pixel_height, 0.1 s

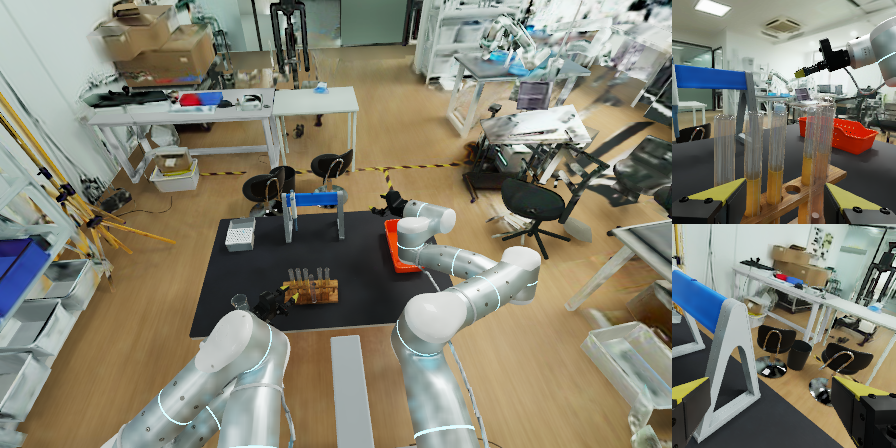R 177 972 1069, -64 36 68, 68 -16 72, 85. L -195 1089 661, 64 17 75, 76 -2 -65, 48. Camera 1243, -1 72 69, 100 1 0

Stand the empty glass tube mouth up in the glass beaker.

L300297128501500501498
